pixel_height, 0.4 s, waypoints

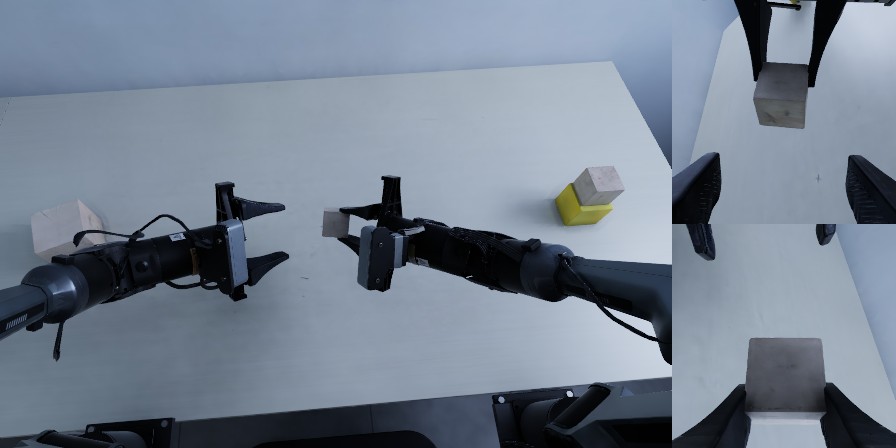R 17 557 288, -77 45 46, 7 -65 76, 39. L -86 538 265, 81 40 43, 4 69 -72, 69. Camera 694, 0 89 46, 100 0 0

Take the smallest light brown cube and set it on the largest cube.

R339224142507485493488 L276233156500500500499
